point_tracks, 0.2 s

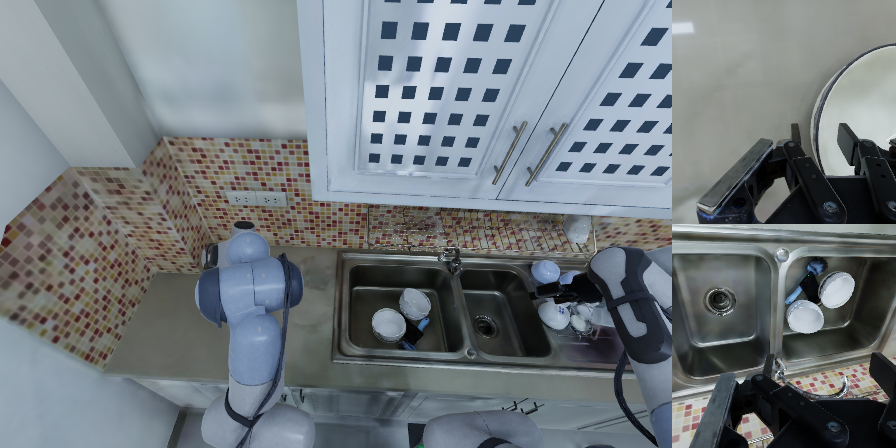R 590 215 855, -32 43 85, -95 -19 -26, 88. L -392 278 1220, -22 80 55, -97 -25 -2, 41. Camera 1345, 0 -67 -74
0: (585.2, 288.8, 0.753)
1: (556.4, 301.3, 0.869)
2: (527.5, 296.6, 0.841)
10: (241.4, 271.1, 1.154)
11: (232.8, 290.3, 1.220)
12: (247.2, 294.0, 1.221)

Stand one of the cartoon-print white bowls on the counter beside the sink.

0: (585.1, 288.8, 0.753)
1: (556.3, 301.3, 0.869)
2: (527.4, 296.6, 0.841)
10: (242.0, 265.9, 1.134)
11: (233.2, 285.6, 1.200)
12: (247.8, 289.5, 1.201)
